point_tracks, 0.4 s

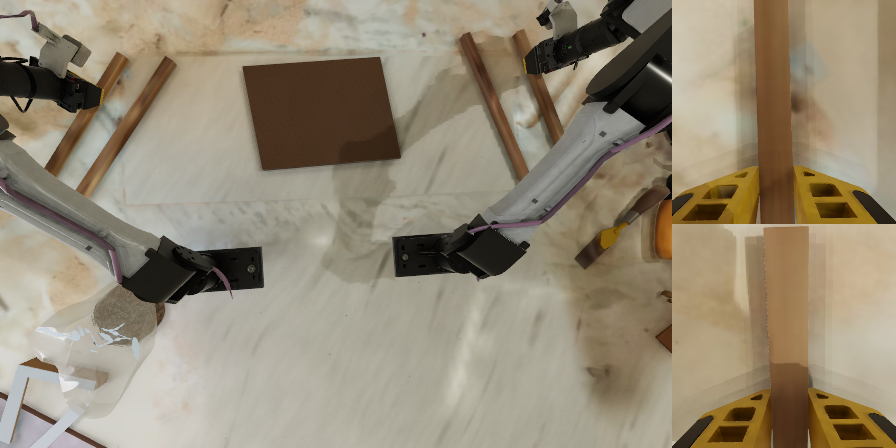R 481 -392 684, -13 -21 97, 93 -35 5, 19. L -548 -303 635, 18 -33 93, 87 50 1, 19. Camera 673, 4 -3 -100
0: (581.9, 42.7, 0.568)
1: (526.5, 65.8, 0.683)
2: (540.7, 60.7, 0.685)
10: (31.1, 82.6, 0.524)
11: (101.5, 94.4, 0.636)
12: (86.6, 85.7, 0.635)

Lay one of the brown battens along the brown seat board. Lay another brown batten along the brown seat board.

0: (585.2, -0.3, 0.494)
1: (526.8, 32.5, 0.610)
2: (535.2, 29.8, 0.611)
10: (21.2, 32.7, 0.459)
11: (94.6, 51.0, 0.570)
12: (85.3, 47.3, 0.570)
